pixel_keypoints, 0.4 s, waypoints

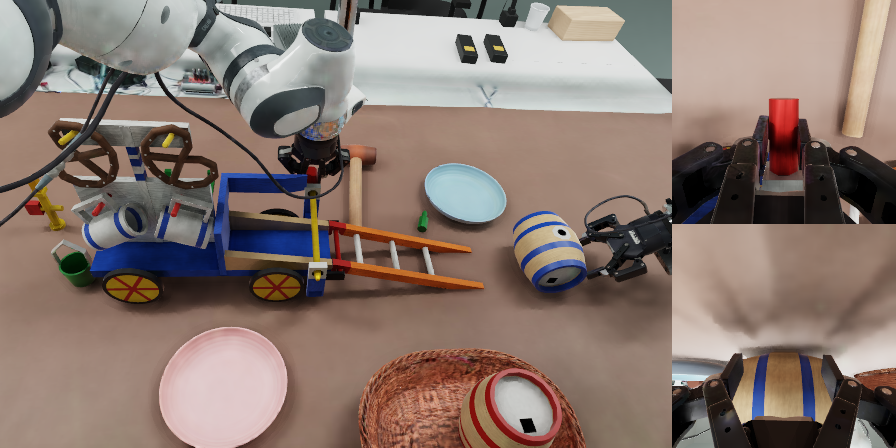R 526 78 958, -81 42 41, 6 76 -65, 74. L -48 -91 893, -12 45 89, 99 1 13, 22. Camera 745, 10 -66 -75

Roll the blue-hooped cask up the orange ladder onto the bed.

R803520499735531497751580502 L480362524481418520471417523
